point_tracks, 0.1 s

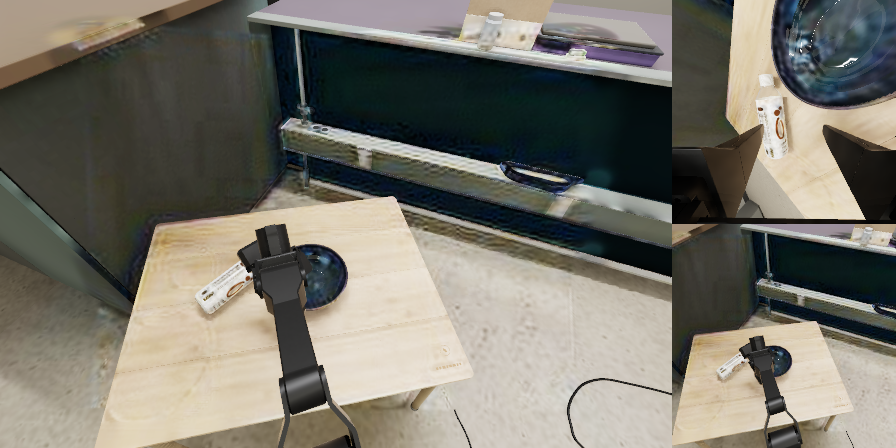R -165 138 697, -38 19 90, 51 86 3, 69. Camera 738, 2 -65 -76
0: (276.0, 281.8, 0.589)
1: (255.9, 266.7, 0.696)
2: (275.7, 298.8, 0.698)

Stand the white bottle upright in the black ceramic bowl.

0: (250.6, 268.8, 0.608)
1: (232.0, 260.7, 0.713)
2: (256.0, 291.8, 0.714)
